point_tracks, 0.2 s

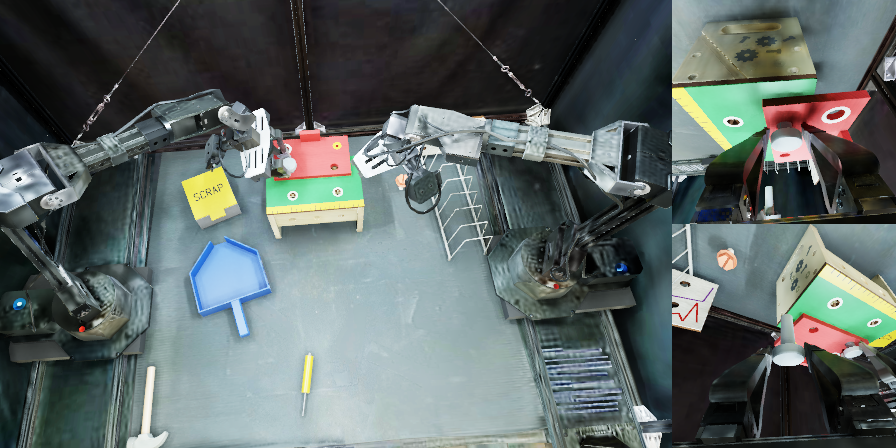R 74 -131 896, -20 10 97, -82 53 -22, 31. L -104 -123 970, 41 34 84, -8 -91 41, 32. Camera 983, -2 -42 -91
0: (393.4, 140.2, 0.780)
1: (384.0, 151.1, 0.902)
2: (363.3, 163.9, 0.891)
10: (255.5, 138.1, 0.869)
11: (286.8, 156.2, 0.981)
12: (287.7, 176.9, 0.960)

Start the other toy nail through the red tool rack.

0: (375.6, 129.9, 0.782)
1: (359.1, 146.2, 0.900)
2: (351.6, 151.9, 0.894)
10: (255.5, 138.1, 0.869)
11: (287.0, 162.4, 0.974)
12: (287.4, 170.5, 0.966)
